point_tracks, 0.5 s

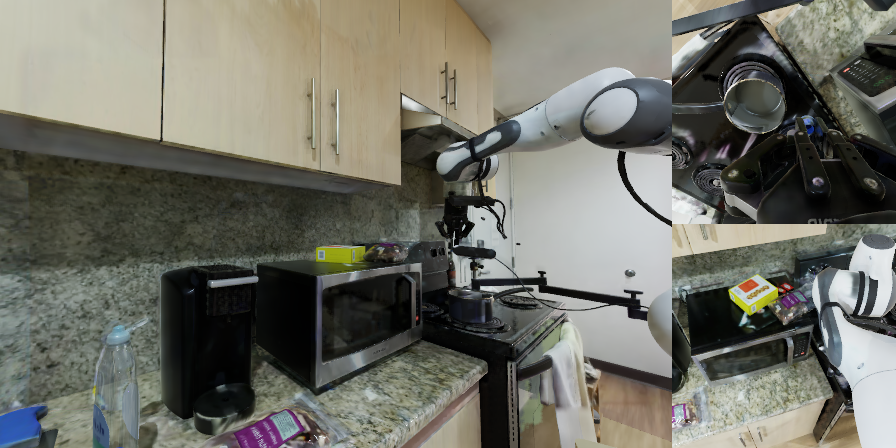R 412 77 942, -1 99 12, -100 0 -5, 16. Camera 353, 0 -100 4
0: (455.6, 211.7, 0.927)
1: (458.6, 245.8, 0.943)
2: (448.4, 245.8, 0.941)

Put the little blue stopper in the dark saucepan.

0: (469.9, 238.3, 0.983)
1: (470.9, 270.3, 0.995)
2: (465.5, 270.3, 0.995)
